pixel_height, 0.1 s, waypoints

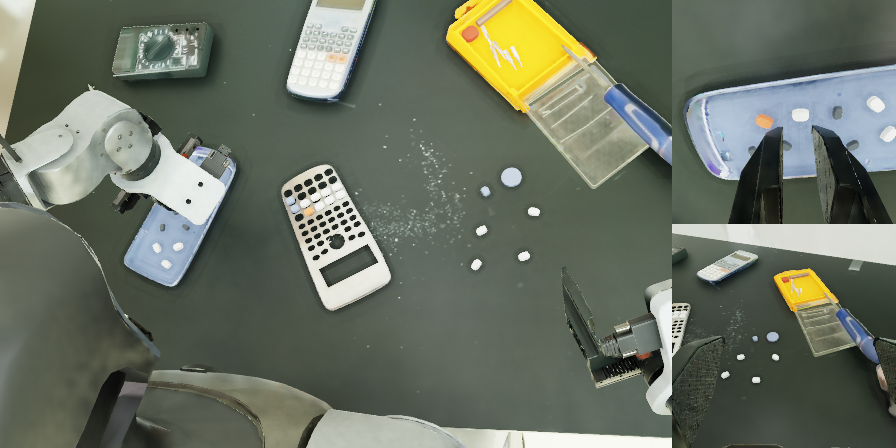R 79 540 154, -27 27 92, 96 2 28, 82. L -345 675 295, 0 100 -1, -55 -1 -83, 15. Camera 702, -24 91 34, 97 25 0

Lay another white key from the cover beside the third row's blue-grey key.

R625261163 L190204020500499500501
